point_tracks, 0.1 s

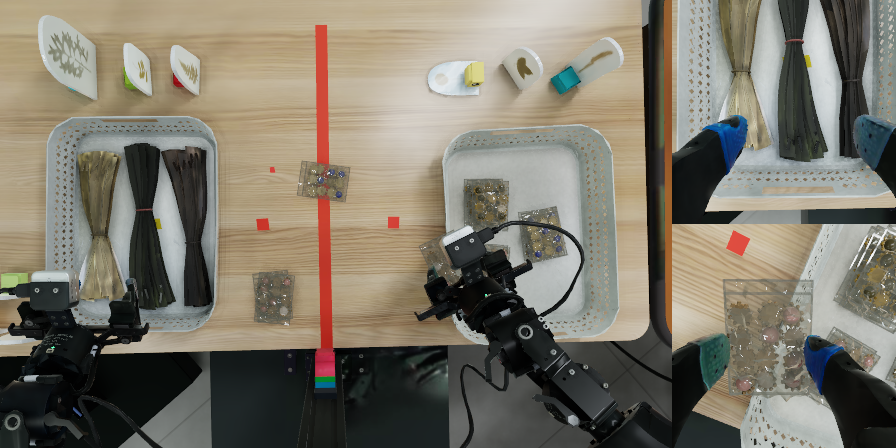R 169 58 758, -19 -36 91, 90 -43 2, 47. L -316 83 697, -1 -58 82, 100 0 1, 70. Camera 855, 1 0 -100
0: (487.7, 304.1, 0.648)
1: (429.8, 272.9, 0.757)
2: (470.6, 253.6, 0.759)
10: (66.3, 353.8, 0.599)
11: (136.5, 284.6, 0.698)
12: (70.4, 284.9, 0.697)

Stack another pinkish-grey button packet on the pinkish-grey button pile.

0: (498.9, 310.2, 0.649)
1: (458.2, 268.3, 0.758)
2: (473.1, 264.3, 0.758)
10: (66.1, 353.7, 0.599)
11: (136.4, 284.6, 0.698)
12: (70.3, 285.0, 0.697)
